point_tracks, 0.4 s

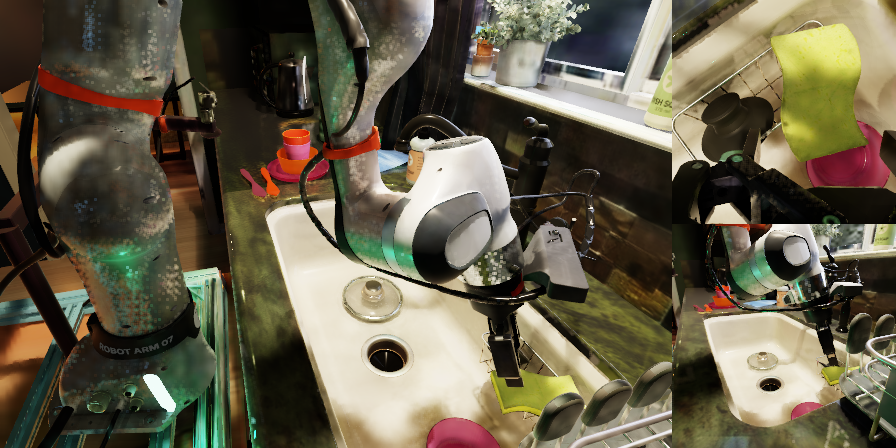R 263 201 556, 37 86 36, -34 49 -81, 88. Camera 454, 0 -85 -52
0: (496.4, 295.9, 0.513)
1: (512.9, 333.6, 0.600)
2: (515.9, 390.8, 0.513)

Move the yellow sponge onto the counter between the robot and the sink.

0: (503.9, 299.2, 0.509)
1: (519.3, 338.5, 0.595)
2: (525.9, 396.2, 0.505)
